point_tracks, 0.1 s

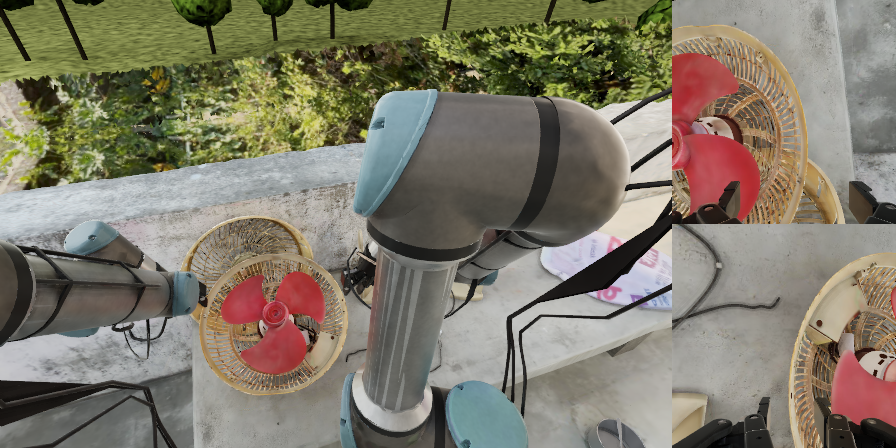R 47 183 921, -38 67 64, -88 -3 -48, 40. L -365 211 822, 25 61 76, -95 32 5, 88. Camera 937, 0 -76 -65
0: (372.1, 264.4, 0.844)
1: (361.9, 289.2, 0.935)
2: (343.6, 290.6, 0.906)
10: (157.7, 286.7, 0.732)
11: (169.3, 315.6, 0.825)
12: (209.3, 302.5, 0.819)

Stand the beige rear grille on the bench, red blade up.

10: (162.0, 303.8, 0.748)
11: (175.0, 331.5, 0.840)
12: (213.4, 317.8, 0.831)
